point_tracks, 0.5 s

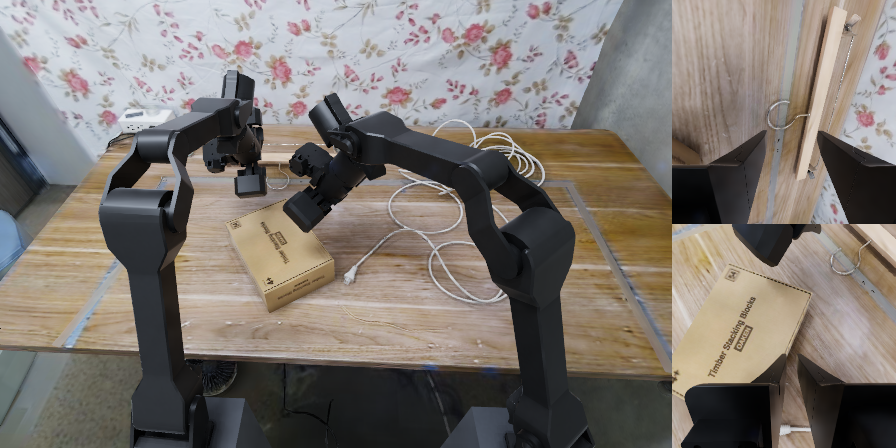R -44 -31 728, -44 40 80, 57 -56 60, 10. L -176 -137 841, 4 15 99, -9 -98 16, 46. Camera 627, -1 -69 -73
0: (341.2, 176.9, 0.631)
1: (308.5, 212.0, 0.719)
2: (317.7, 203.8, 0.737)
10: (242.6, 143.7, 0.723)
11: (256.8, 149.3, 0.846)
12: (258.6, 177.3, 0.836)

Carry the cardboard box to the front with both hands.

0: (342.8, 176.4, 0.634)
1: (309.9, 213.5, 0.719)
2: (320.3, 206.2, 0.738)
10: (231.0, 143.9, 0.696)
11: (247.6, 152.4, 0.820)
12: (250.3, 181.1, 0.806)
